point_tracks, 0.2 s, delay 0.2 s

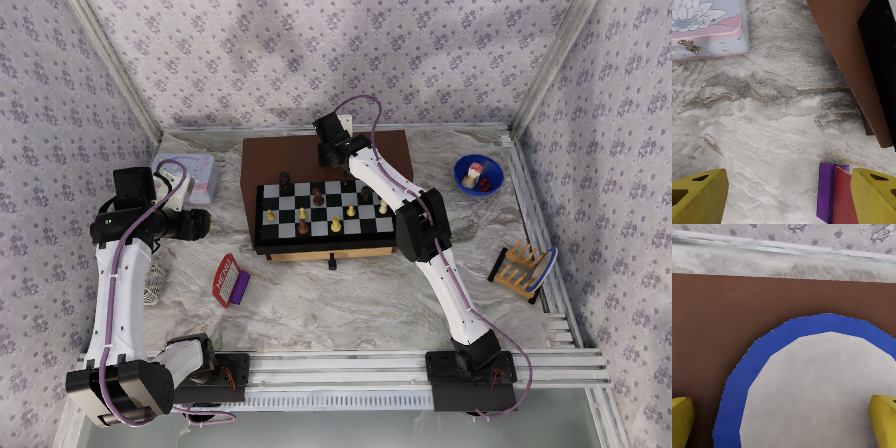R 27 -203 1116, 8 -23 97, 99 -9 -10, 87. L -323 -10 865, 10 -7 99, 99 12 -9, 59. Camera 974, -1 -50 -86
0: (342.7, 154.6, 0.999)
1: (326.8, 154.1, 1.121)
2: (364.4, 150.1, 1.110)
10: (158.7, 223.5, 0.746)
11: (205.9, 221.6, 0.862)
12: (171.1, 217.4, 0.869)

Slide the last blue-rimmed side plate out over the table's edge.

0: (348.5, 153.7, 0.998)
1: (332.5, 153.5, 1.120)
2: (370.6, 149.7, 1.108)
10: (158.8, 223.6, 0.746)
11: (206.0, 221.7, 0.862)
12: (171.1, 217.5, 0.869)
